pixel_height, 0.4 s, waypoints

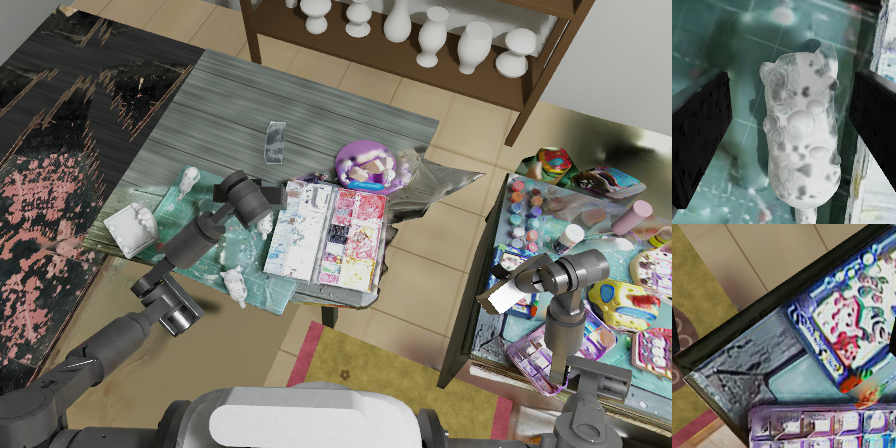R 411 1112 393, 1 96 28, 80 -18 57, 94. L -192 1111 621, 2 94 35, 100 -1 -5, 52. Camera 1314, 1 89 46, 100 -1 0

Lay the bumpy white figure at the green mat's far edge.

R497287202500500500500 L263210178500501500501
